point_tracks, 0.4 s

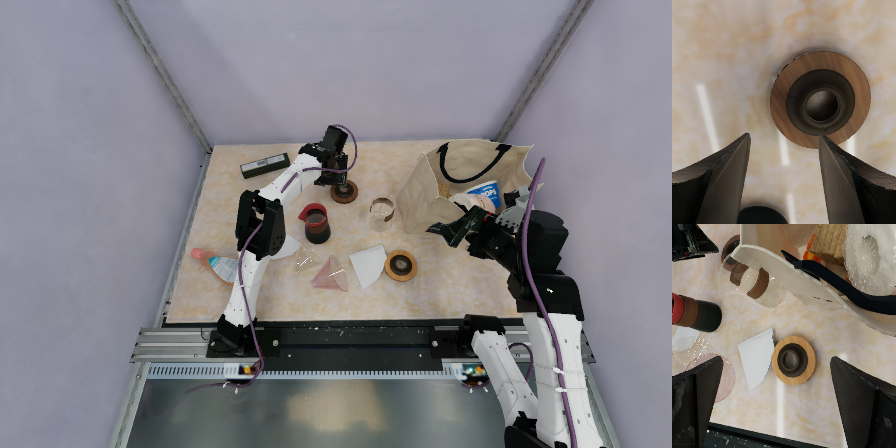R 294 20 687, -25 -49 83, 88 24 41, 87. L -12 -142 983, 11 -4 99, 99 7 -11, 54. Camera 854, -3 -50 -87
0: (493.2, 262.3, 0.587)
1: (441.7, 226.8, 0.666)
2: (473.1, 237.2, 0.709)
10: (327.8, 178.9, 0.864)
11: (343.3, 183.4, 0.979)
12: (322.1, 182.3, 0.987)

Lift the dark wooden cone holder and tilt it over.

10: (329.5, 179.2, 0.875)
11: (344.3, 183.1, 0.990)
12: (323.4, 181.5, 0.997)
